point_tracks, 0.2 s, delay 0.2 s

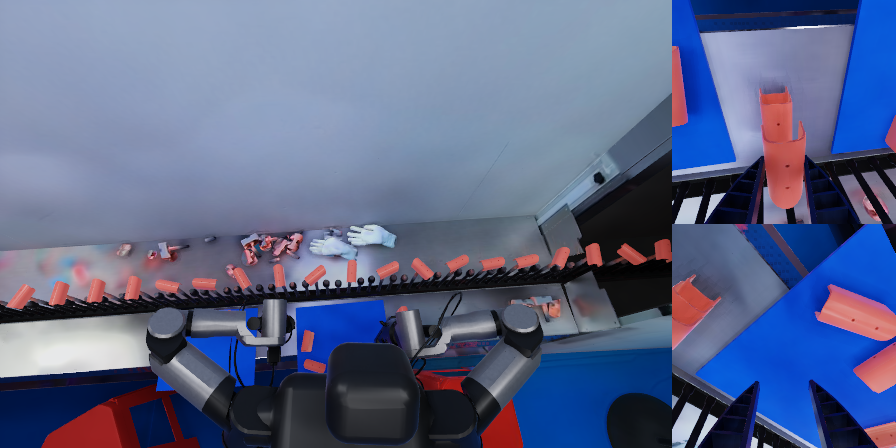R 154 378 1154, -14 31 94, -59 73 -33, 41. L -210 354 1159, -16 31 94, -99 1 -17, 31. Camera 1291, -1 -45 -89
0: (390.5, 332.6, 1.041)
1: (385.1, 325.5, 1.164)
2: (375.5, 340.4, 1.144)
10: (275.5, 324.5, 1.047)
11: (268.5, 326.0, 1.155)
12: (283.3, 325.1, 1.164)

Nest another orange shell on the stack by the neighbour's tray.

0: (381.3, 344.8, 1.037)
1: (372.9, 337.7, 1.158)
2: (373.3, 357.0, 1.133)
10: (275.5, 324.6, 1.047)
11: (270.0, 326.0, 1.156)
12: (281.8, 325.3, 1.163)
